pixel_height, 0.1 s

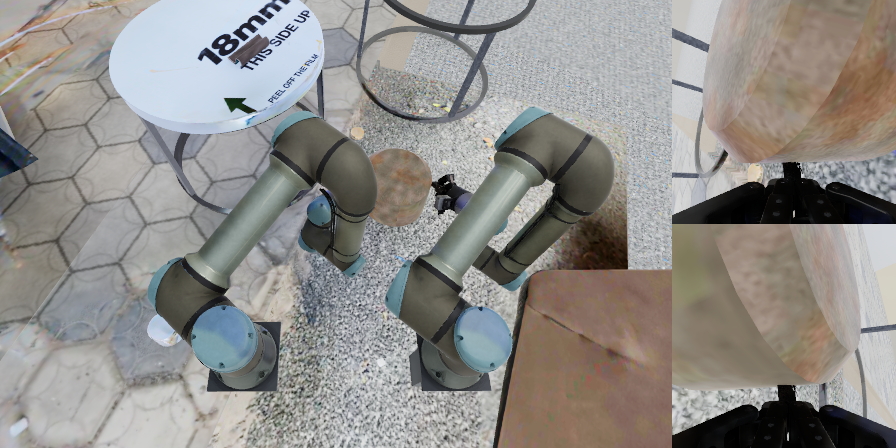R 360 1098 743, -32 53 78, 4 -82 57, 0. L 96 1106 761, 42 54 73, -5 81 -58, 0. Camera 1236, 1 88 47, 100 -2 0

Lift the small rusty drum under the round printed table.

R429183145500496501501 L356180141501500498501
